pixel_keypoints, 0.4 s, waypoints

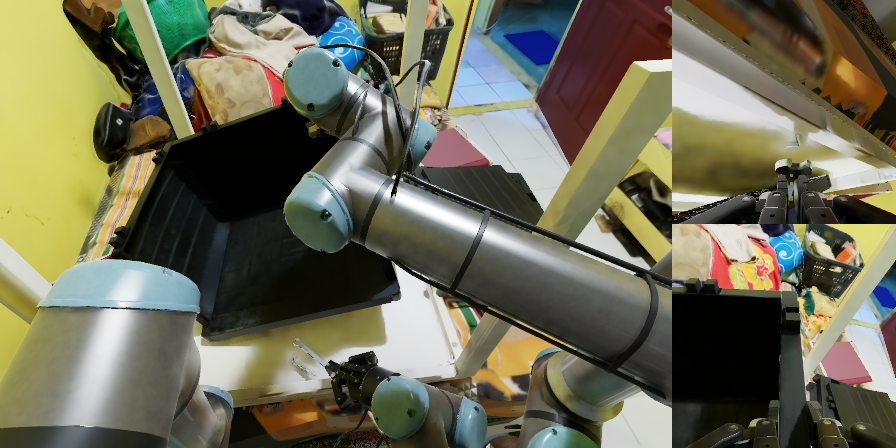R 25 -201 701, 17 -11 98, 94 -28 -19, 25. L -7 314 741, -68 2 73, -61 54 -58, 9. Camera 871, 0 -64 -77

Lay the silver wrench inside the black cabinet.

R563396605550406585558404597 L539742500494721504500710497
